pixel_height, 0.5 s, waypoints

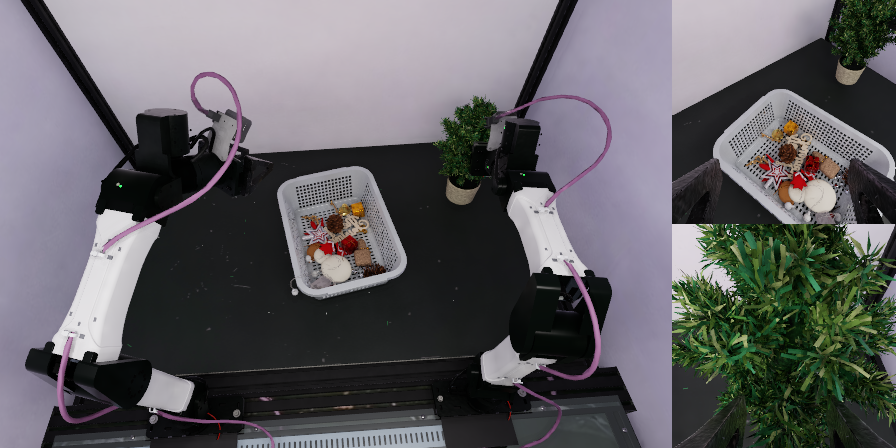R 321 647 646, 3 49 87, 100 0 -3, 41. L -163 522 506, 59 47 65, 77 -9 -63, 65. Camera 927, -2 82 57, 100 3 0

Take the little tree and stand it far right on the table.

R479162244507499499459 L256161404500499501501
